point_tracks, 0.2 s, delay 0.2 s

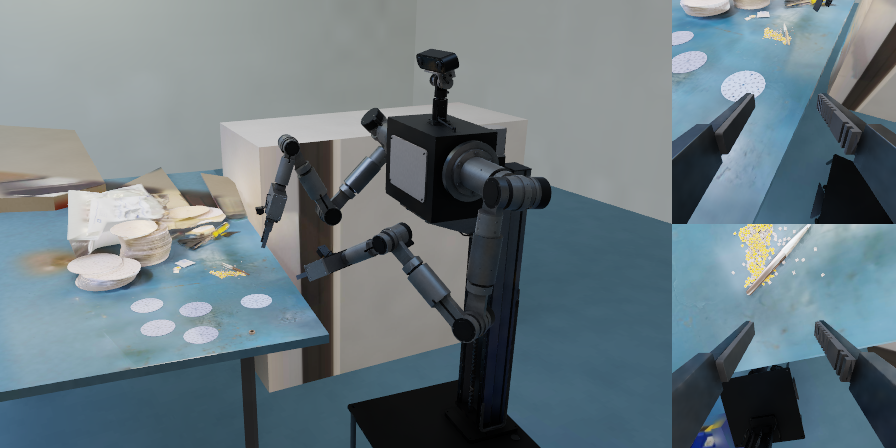R -227 54 2037, -30 93 22, -14 -27 95, 51. L -77 135 1776, -61 29 74, 70 -24 67, 52. Base. Camera 837, 0 -94 -34
0: (274.5, 205.5, 2.010)
1: (264.2, 244.5, 2.003)
2: (263.4, 237.7, 2.071)
10: (334.4, 262.8, 1.687)
11: (317.4, 269.6, 1.800)
12: (298.3, 277.2, 1.752)
base: (0.000, 0.000, 0.000)

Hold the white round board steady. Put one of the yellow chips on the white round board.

0: (274.5, 205.5, 2.010)
1: (264.2, 244.4, 2.003)
2: (263.4, 237.8, 2.071)
10: (334.5, 262.8, 1.687)
11: (317.3, 269.6, 1.800)
12: (298.4, 277.2, 1.752)
base: (0.019, 0.006, 0.000)
